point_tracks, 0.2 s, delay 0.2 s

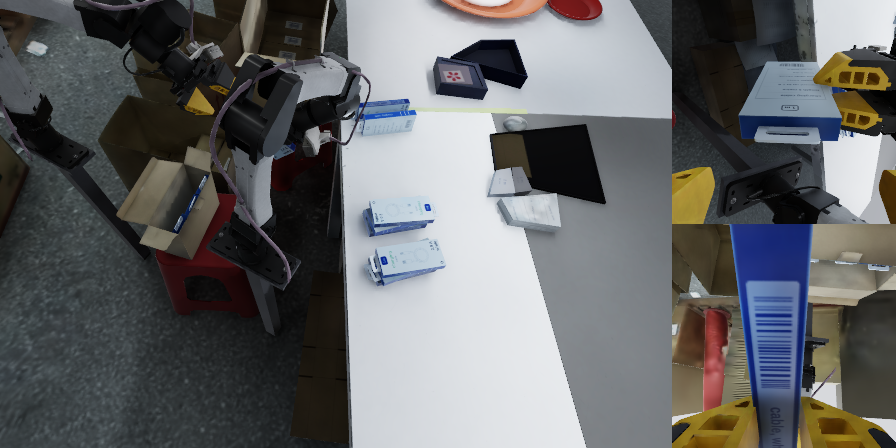R -150 -219 917, -80 14 58, -17 88 -45, 17. L -254 -268 860, 63 47 61, 76 -20 -62, 83. Camera 865, 7 -48 -87
0: (310.9, 114.4, 0.847)
1: (273.6, 123.9, 0.926)
2: (269.7, 136.3, 0.909)
10: (171.0, 61.1, 0.786)
11: (233.8, 91.5, 0.828)
12: (206.8, 110.0, 0.892)

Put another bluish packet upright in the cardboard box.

0: (311.0, 115.5, 0.852)
1: (272.5, 125.7, 0.927)
2: (269.1, 136.2, 0.911)
10: (170.7, 61.9, 0.787)
11: (233.6, 92.2, 0.829)
12: (206.1, 110.7, 0.894)
